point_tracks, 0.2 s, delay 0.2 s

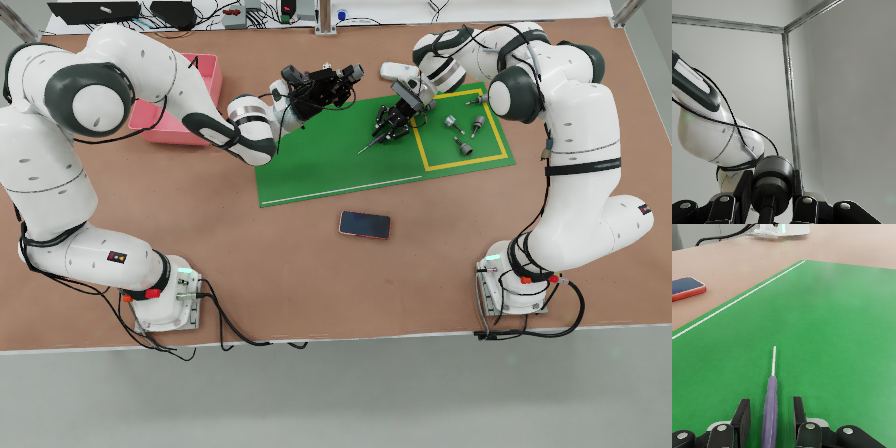R 150 -308 1155, -69 69 22, -65 -73 24, 34. L 40 -369 807, 83 -32 -46, -53 -15 -84, 32. Camera 1018, 1 -31 -95
0: (403.5, 111.2, 1.129)
1: (383.7, 142.1, 1.149)
2: (373.3, 131.9, 1.162)
10: (313.7, 99.1, 0.862)
11: (347.2, 69.1, 0.785)
12: (357.3, 80.3, 0.829)

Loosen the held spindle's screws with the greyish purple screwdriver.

0: (403.2, 112.2, 1.130)
1: (380.1, 139.9, 1.154)
2: (376.2, 136.1, 1.159)
10: (313.8, 99.1, 0.862)
11: (350.4, 72.6, 0.799)
12: (354.3, 77.0, 0.815)
